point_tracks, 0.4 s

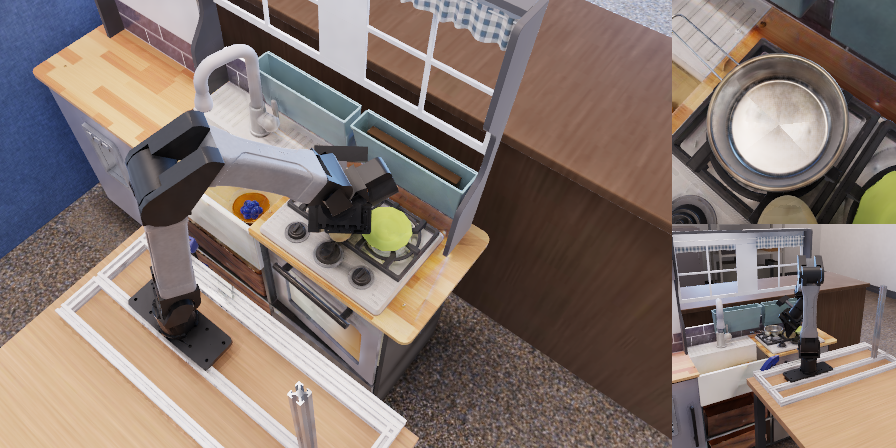R 8 9 1127, 2 -2 100, 100 3 -2, 61. Camera 982, 0 -55 -84
0: (338.9, 230.3, 1.007)
1: (318.6, 228.0, 1.128)
2: (361.5, 229.2, 1.126)

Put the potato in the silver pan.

0: (338.6, 229.9, 1.007)
1: (322.0, 227.7, 1.128)
2: (357.4, 228.7, 1.126)
